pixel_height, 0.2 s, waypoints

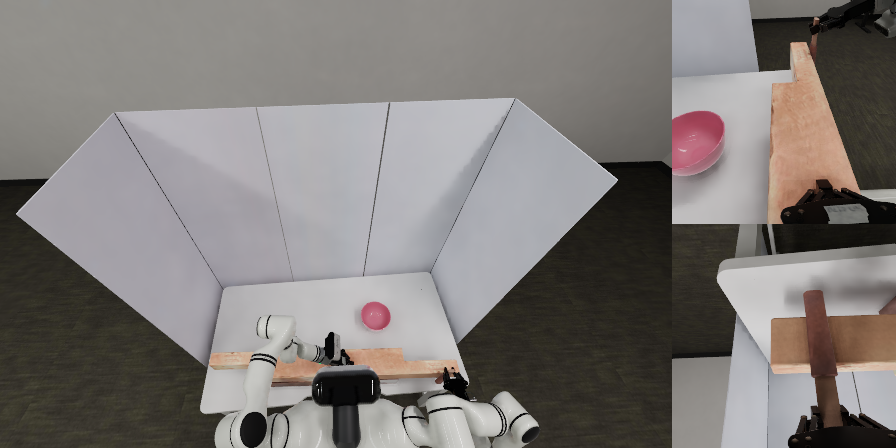R 458 1215 291, -3 39 92, -100 0 -3, 24. L 70 1264 334, 71 70 2, 3 0 -100, 0. Camera 1421, 0 75 66, 100 -1 0

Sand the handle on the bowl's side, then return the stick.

R447373204499501501476 L350364155500500501500
